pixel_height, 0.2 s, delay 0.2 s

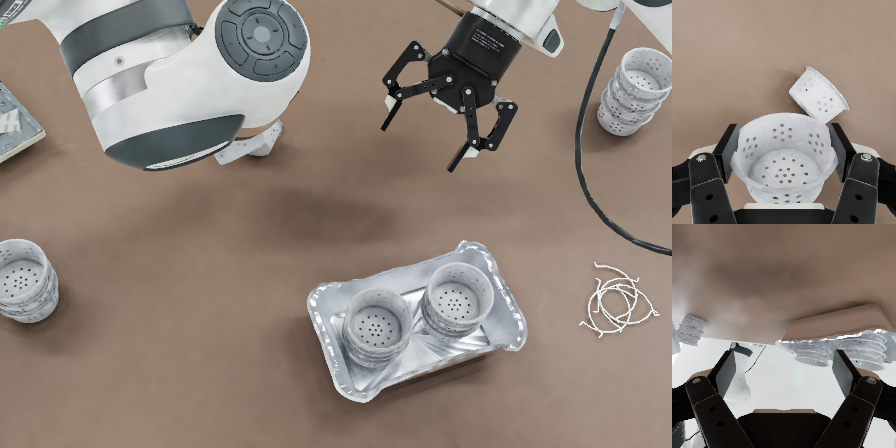R 142 745 508, -47 65 -60, 87 23 -44, 87. L -74 746 532, -14 90 40, 86 -9 50, 68. Camera 867, 6 88 48, 100 -7 0

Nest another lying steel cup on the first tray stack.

R370111120524493502500 L260166140527524521459
